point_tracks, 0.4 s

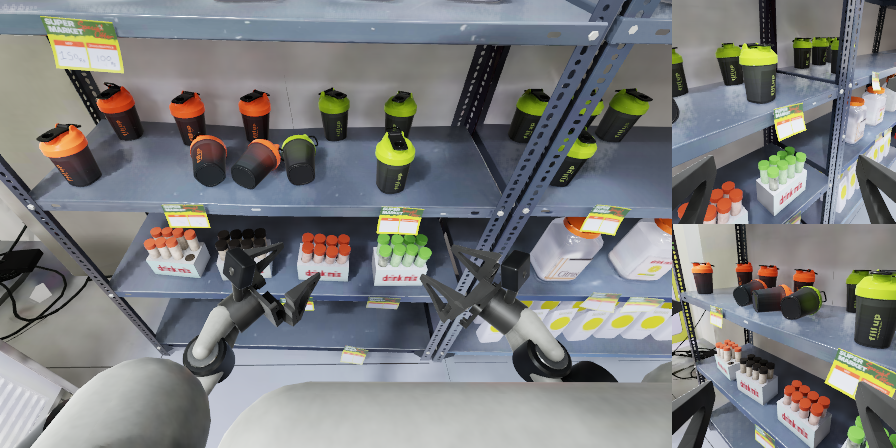R 181 70 564, -69 -58 44, 72 -49 49, 89. L -68 66 560, 68 -57 46, 73 50 -47, 89. Base. Camera 532, 1 -70 -72
0: (507.0, 314.3, 0.511)
1: (423.2, 283.6, 0.537)
2: (459.9, 248.2, 0.590)
10: (237.4, 312.1, 0.505)
11: (318.5, 282.1, 0.535)
12: (275.0, 246.0, 0.586)
base: (0.000, 0.000, 0.000)

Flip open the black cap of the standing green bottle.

0: (507.1, 314.1, 0.510)
1: (423.3, 283.4, 0.537)
2: (459.9, 248.0, 0.590)
10: (237.3, 312.0, 0.505)
11: (318.5, 282.0, 0.535)
12: (274.9, 245.8, 0.586)
base: (0.019, 0.002, -0.010)
